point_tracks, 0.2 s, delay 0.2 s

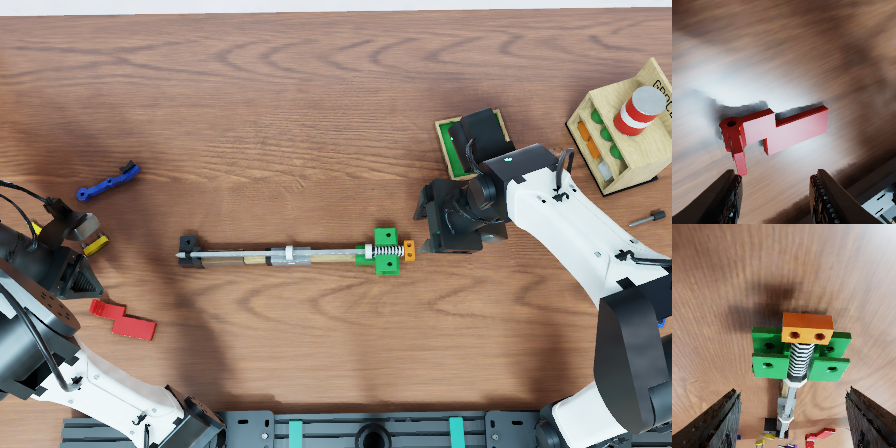R 131 14 848, -42 31 85, 9 95 -30, 50. L -375 98 847, 42 46 78, 86 6 -50, 31. Camera 905, -4 -33 -94
0: (473.4, 206.2, 0.746)
1: (419.8, 211.1, 0.858)
2: (426.3, 255.5, 0.838)
10: (17.6, 255.9, 0.754)
11: (97.7, 291.0, 0.835)
12: (76.0, 287.0, 0.860)

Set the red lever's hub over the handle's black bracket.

0: (473.2, 206.2, 0.746)
1: (419.7, 210.9, 0.859)
2: (426.3, 256.0, 0.838)
10: (67.6, 212.8, 0.797)
11: (100.8, 284.1, 0.853)
12: (70.6, 278.9, 0.863)
